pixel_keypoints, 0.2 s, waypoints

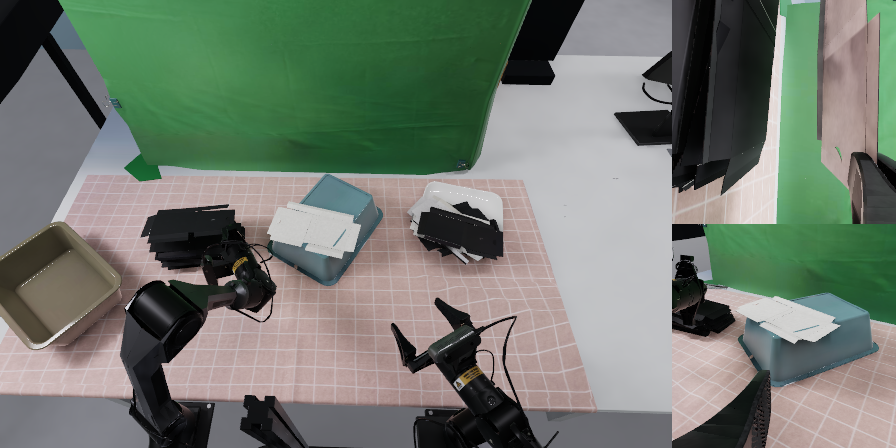R 160 182 748, -48 -62 61, 87 -41 27, 100. L -271 21 962, -48 -58 66, -1 -75 -66, 0. Camera 941, 0 -56 -83

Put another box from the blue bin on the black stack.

R624718500557662500606618500 L409564513393517516394522511
